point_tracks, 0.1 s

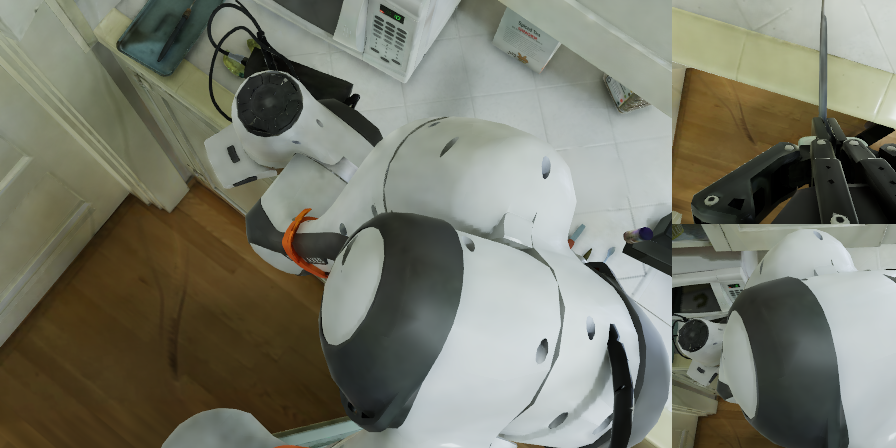R -70 -89 1065, -1 8 100, 93 37 -2, 5. Camera 1107, 0 -24 -97
0: (282.7, 147.8, 0.945)
1: (280.0, 160.0, 1.065)
2: (296.0, 166.4, 1.064)

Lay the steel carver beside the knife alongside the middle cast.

0: (261.5, 115.1, 0.979)
1: (271.1, 126.6, 1.100)
2: (282.4, 133.1, 1.098)
